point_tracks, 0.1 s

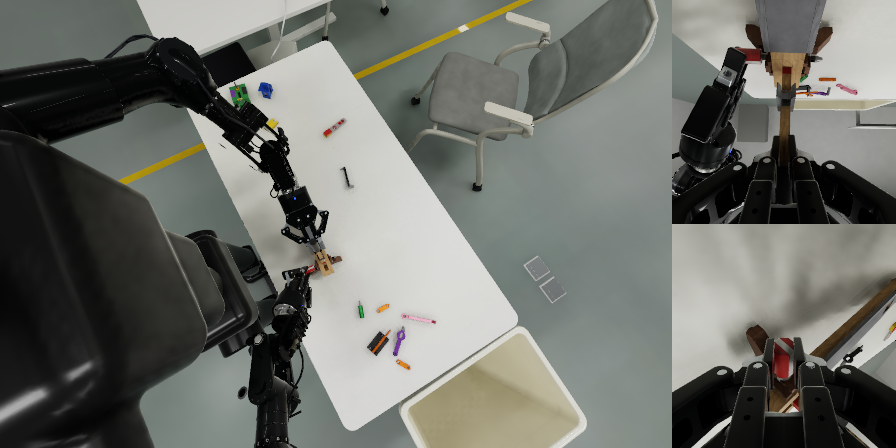R -89 142 785, 19 -46 87, -37 -85 -37, 17. L -51 63 698, 37 90 24, 91 -41 12, 11. Camera 846, 0 -23 -97
0: (292.1, 301.5, 0.681)
1: (308.2, 277.2, 0.792)
2: (303.0, 267.3, 0.778)
10: (297.8, 206.0, 0.670)
11: (321.8, 245.6, 0.700)
12: (311.1, 250.5, 0.696)

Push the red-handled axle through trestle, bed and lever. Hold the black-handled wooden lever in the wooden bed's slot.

0: (293.4, 301.3, 0.681)
1: (308.5, 275.2, 0.789)
2: (305.3, 269.1, 0.781)
10: (297.3, 206.1, 0.670)
11: (319.5, 246.5, 0.700)
12: (312.5, 249.7, 0.698)
